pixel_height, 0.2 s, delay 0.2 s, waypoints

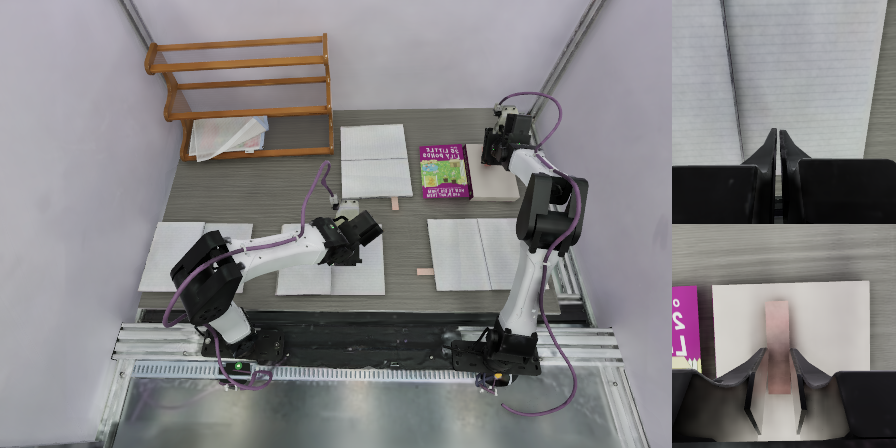R 420 906 711, 4 67 74, 100 0 -6, 17. L -11 881 377, 6 87 48, 100 -5 -4, 0. Camera 949, -4 88 47, 100 5 0

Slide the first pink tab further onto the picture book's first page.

R488155044500501500514 L347256068500499500500
